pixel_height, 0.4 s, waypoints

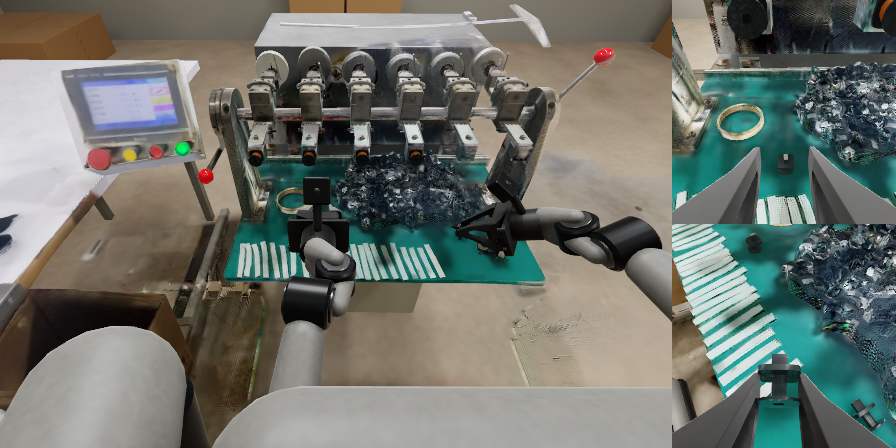R 262 484 464, -73 53 43, 50 -1 87, 23. L -28 433 462, 0 22 98, 100 0 -1, 30. Base. Camera 600, 0 71 70, 100 0 0

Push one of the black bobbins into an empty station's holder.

R491211160499549499495 L321210166500500500499 B500500500
